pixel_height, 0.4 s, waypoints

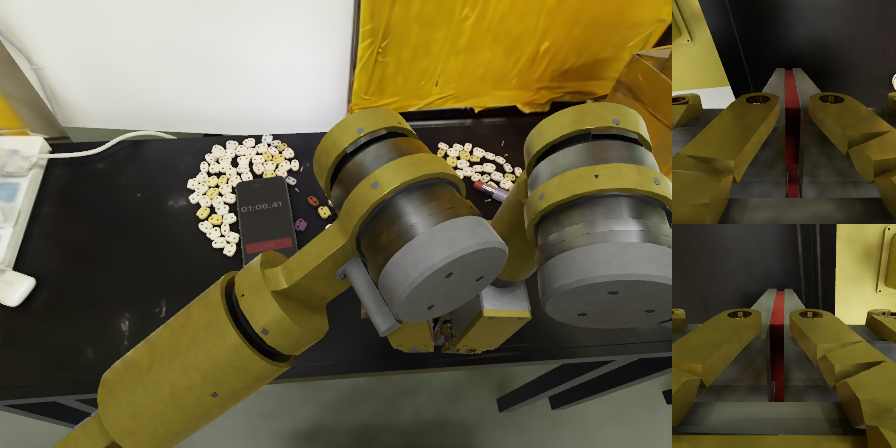R 146 543 164, 0 100 -1, -3 -1 -100, 0. L 118 542 165, 27 96 -1, 5 -1 100, 0. Camera 559, 2 86 51, 100 -2 0

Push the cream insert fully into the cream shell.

R449335023500500501500 L423335021500500499500
